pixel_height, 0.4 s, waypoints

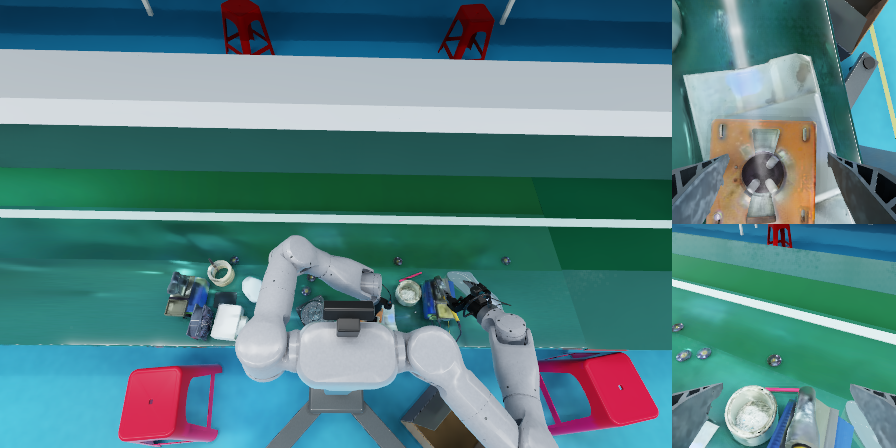R 440 1140 374, -31 57 76, 93 1 38, 82. L 182 1361 323, 23 95 -20, -20 -16 -97, 68. Camera 1436, 2 88 48, 100 -2 0

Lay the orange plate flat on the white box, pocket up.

L373304081521510510499
